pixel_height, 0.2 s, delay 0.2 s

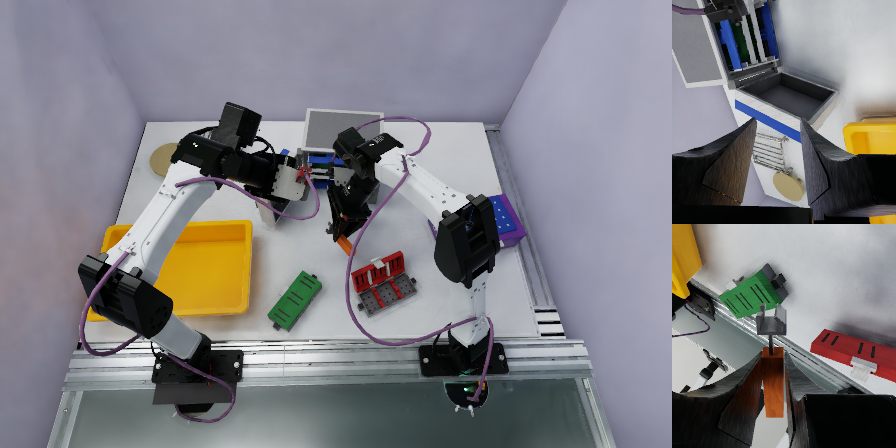R 17 809 432, -44 88 -19, 84 47 26, 18. L -115 700 509, 57 77 30, -25 51 -82, 41. Camera 956, 1 87 49, 100 -1 0

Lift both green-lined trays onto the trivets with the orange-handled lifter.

R357222176459586492482 L322205264554511546501
